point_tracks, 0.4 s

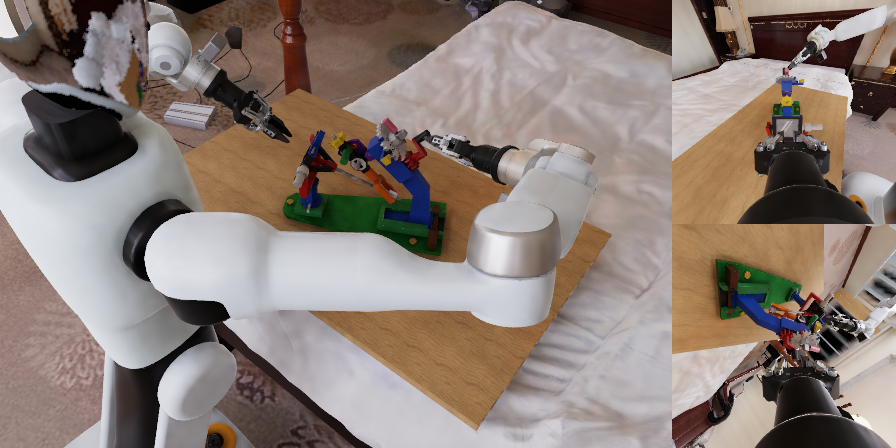R 194 -165 1102, -58 -34 75, -71 -24 -66, 31. L -107 -188 1186, 78 55 31, -21 68 -70, 22. Camera 1003, 0 -72 -70
0: (478.9, 156.3, 1.013)
1: (440.3, 145.8, 1.119)
2: (425.1, 137.2, 1.085)
10: (240.0, 102.0, 1.149)
11: (283.5, 142.1, 1.171)
12: (288.8, 130.9, 1.201)

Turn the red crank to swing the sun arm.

0: (471.7, 153.5, 1.026)
1: (433.9, 143.1, 1.131)
2: (419.0, 134.5, 1.098)
10: (239.9, 102.0, 1.149)
11: (283.5, 142.1, 1.171)
12: (288.8, 131.0, 1.201)
